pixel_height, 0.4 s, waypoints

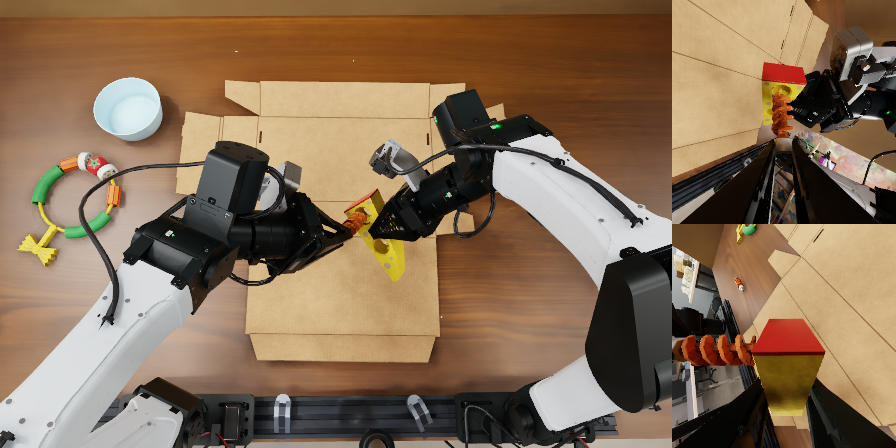R 68 660 207, -68 71 -20, 45 62 64, 32. L 5 596 171, 78 61 15, 55 -78 30, 17. Camera 788, 0 95 30, 100 0 0

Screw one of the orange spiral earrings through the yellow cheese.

R381226128500500500488 L342238186501501501486
